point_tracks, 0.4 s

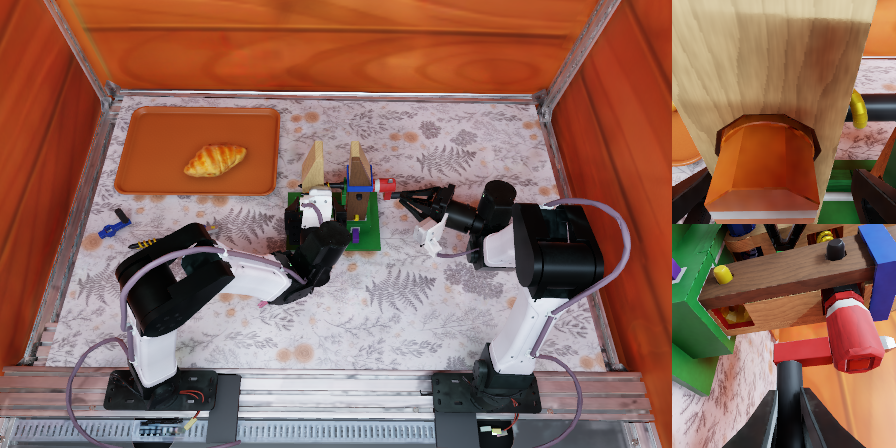R 146 -53 987, -90 -34 28, 2 -66 -75, 14. L -42 -44 978, -1 -72 70, 100 2 3, 69. Camera 957, 3 -48 -88
0: (461.6, 217.7, 0.953)
1: (404.7, 204.0, 1.000)
2: (406.8, 192.6, 0.974)
10: (314.2, 246.5, 0.894)
11: (337.2, 203.3, 0.979)
12: (294.1, 202.6, 0.976)

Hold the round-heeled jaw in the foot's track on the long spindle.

0: (461.5, 217.8, 0.954)
1: (404.1, 207.7, 1.009)
2: (407.5, 189.0, 0.967)
10: (314.1, 246.6, 0.894)
11: (337.0, 203.5, 0.979)
12: (294.0, 202.7, 0.976)
